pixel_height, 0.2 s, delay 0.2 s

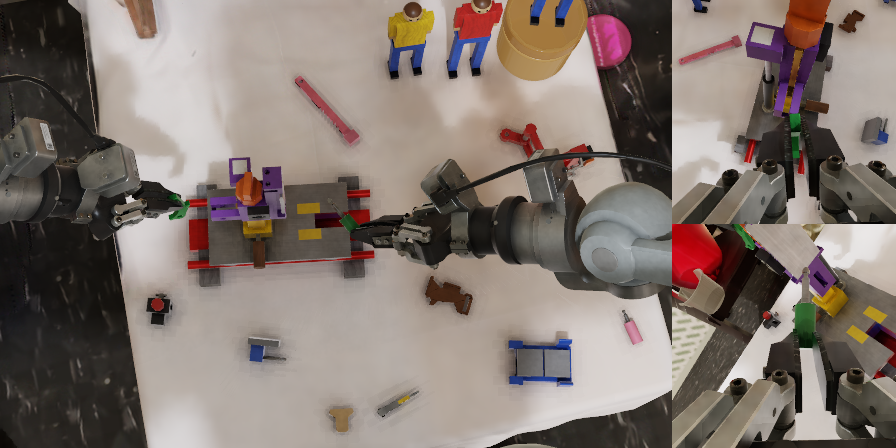R 28 1160 280, -83 55 12, 47 56 68, 12. L -177 1153 311, 63 76 13, 31 -10 -95, 6. Camera 1359, 0 97 24, 100 0 0

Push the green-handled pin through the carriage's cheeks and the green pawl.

R335265196482529510488 L216194196506526519494
